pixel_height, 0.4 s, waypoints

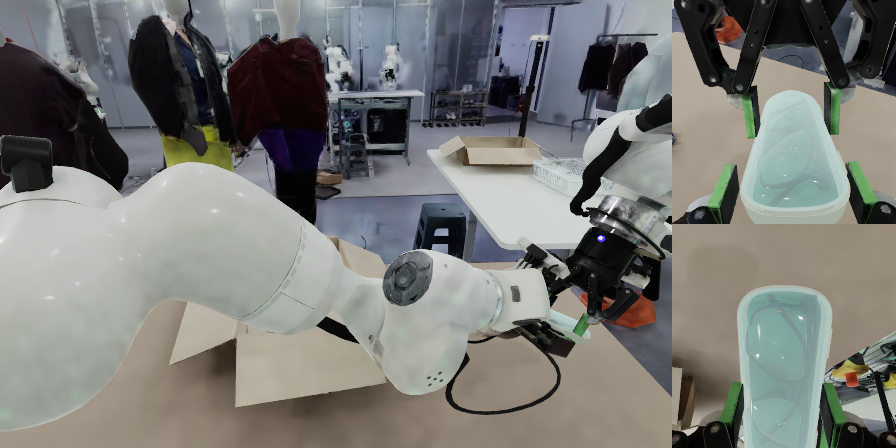R 373 427 502, -48 84 -24, 44 -1 -90, 59. L 332 428 484, 75 54 37, 44 0 -90, 75. Camera 558, -1 43 90, 100 3 0

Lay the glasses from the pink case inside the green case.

R560319131500500500460 L542327129500501500448
